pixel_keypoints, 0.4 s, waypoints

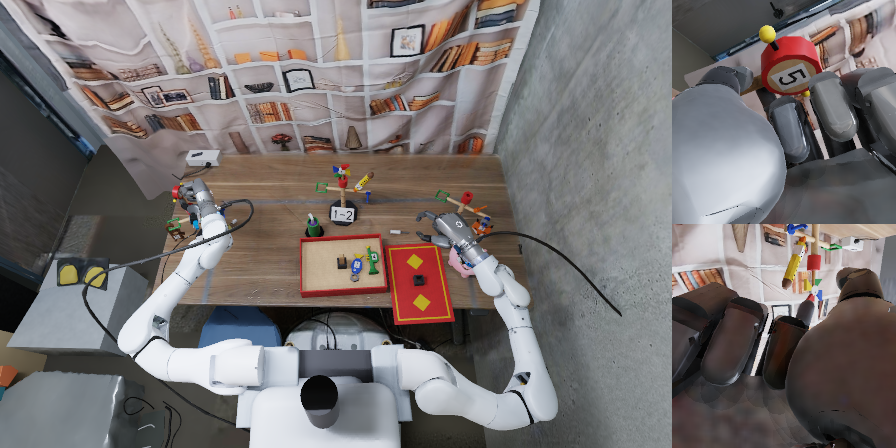R 270 8 1224, -64 -3 77, 1 100 5, 32, tips -38 -144 234, -36 -183 233, -9 -140 134, 11 -142 126, 27 -153 114. L -534 -92 1305, -95 0 32, 8 -96 25, 8, tips -34 159 223, -36 175 224, -13 148 138, 9 151 137, 24 157 120. Camera 1416, -2 -47 -88

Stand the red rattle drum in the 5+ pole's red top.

R614506500582490500582517500t500499500i500500500 L379465517351463515350470517t500500500i500500500
